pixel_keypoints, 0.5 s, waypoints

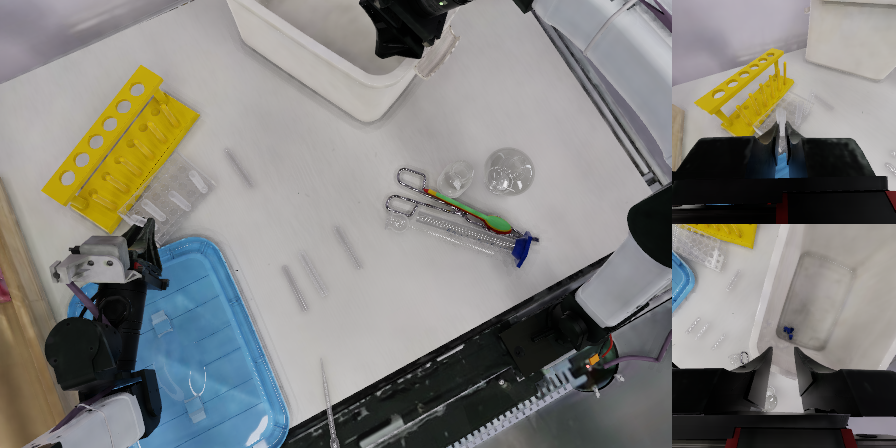R 62 -239 617, -64 -2 77, 29 -93 22, 34. L -268 3 684, 3 -95 30, 100 4 2, 10. Camera 757, 1 -21 -98

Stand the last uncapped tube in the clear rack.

R673251416587328451600264450 L298637510319510513304509513
